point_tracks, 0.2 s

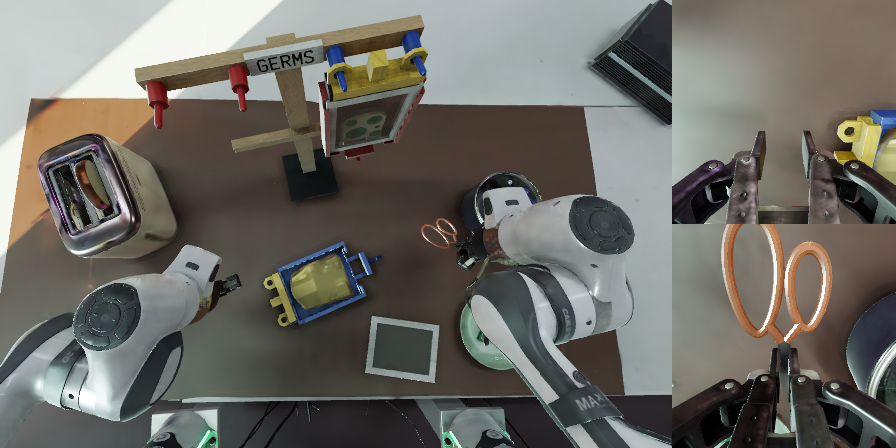R 295 52 654, -2 16 99, 63 -77 13, 9. L -260 152 649, -3 15 99, 92 -38 8, 36. Camera 763, 2 -15 -99
0: (492.3, 241.3, 0.535)
1: (459.6, 251.2, 0.652)
2: (466.6, 241.6, 0.656)
10: (199.2, 295.2, 0.531)
11: (234.3, 285.1, 0.652)
12: (211.3, 294.8, 0.647)

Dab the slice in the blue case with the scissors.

0: (487.4, 240.5, 0.538)
1: (456.1, 249.2, 0.655)
2: (460.8, 242.4, 0.658)
10: (199.2, 295.2, 0.531)
11: (234.3, 285.2, 0.652)
12: (211.4, 294.8, 0.647)
